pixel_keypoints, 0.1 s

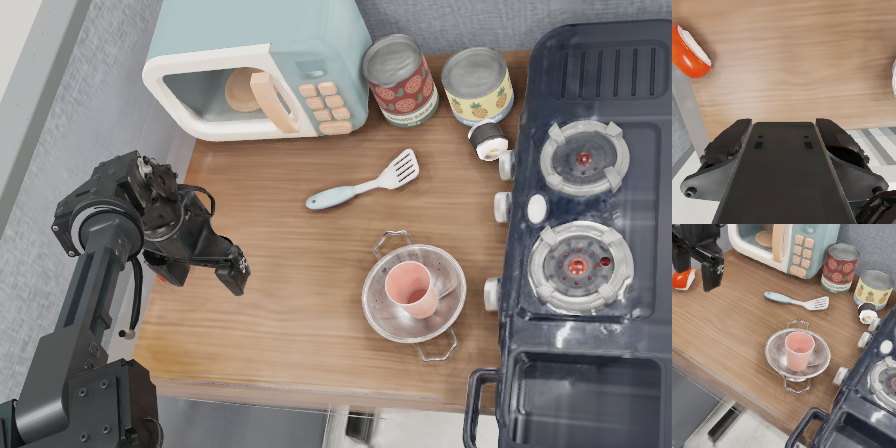R -116 46 802, 28 51 81, 92 10 -38, 52. Camera 762, -31 -45 -83

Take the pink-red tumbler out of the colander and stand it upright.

R324471495348569496417582496
